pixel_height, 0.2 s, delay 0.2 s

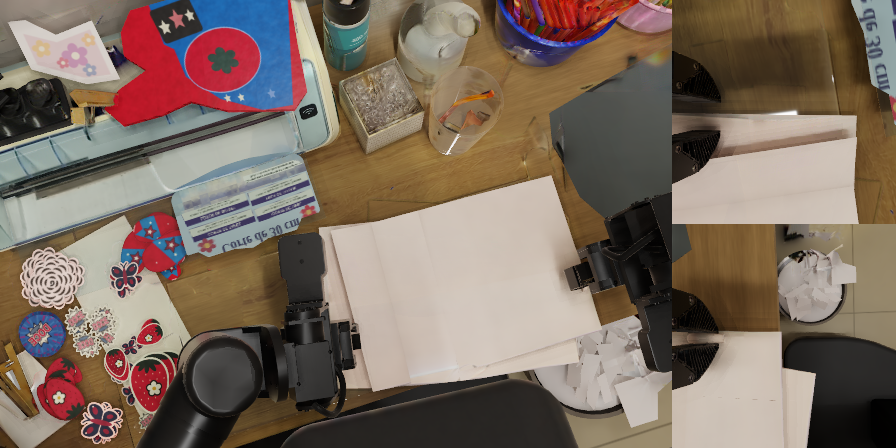R 318 1147 133, -5 100 -2, -96 -6 -27, 9. L -8 1156 58, 9 99 14, 99 -11 11, 25. Camera 1172, 0 98 17, 100 0 0

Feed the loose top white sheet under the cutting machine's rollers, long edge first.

R584277025500500500491 L329336016499500500497
